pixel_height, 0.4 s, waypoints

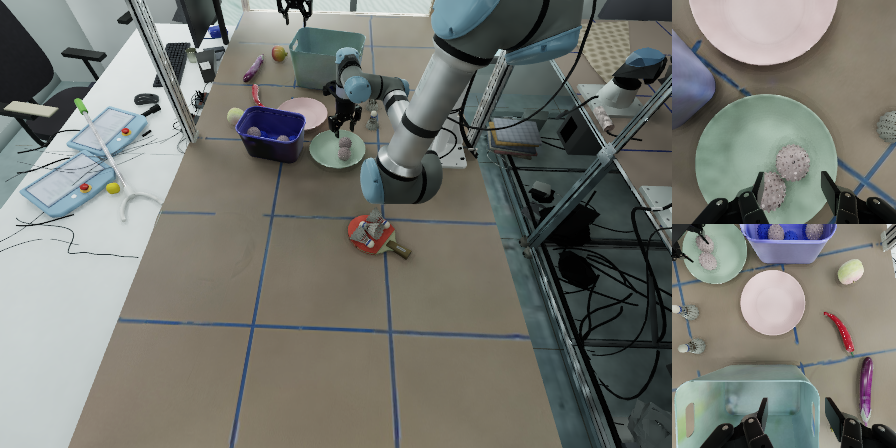R -154 672 1469, 0 100 1, -98 0 22, 70. L 45 902 1081, 0 100 -1, 82 1 57, 69. Camera 988, 1 82 58, 100 -1 0

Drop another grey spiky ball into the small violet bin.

R296024316500500500499 L345133084501501500501
